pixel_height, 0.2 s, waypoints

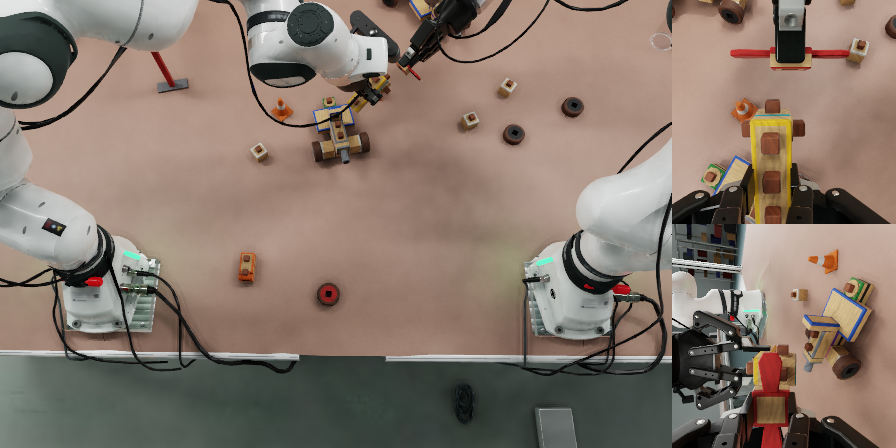R 151 910 671, -70 40 -59, 28 92 28, 31. L 62 932 614, 30 92 25, 65 0 -76, 31. Camera 1123, 0 95 31, 100 0 0

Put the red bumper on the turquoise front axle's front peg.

R400062205500500497469 L365092192499500500469
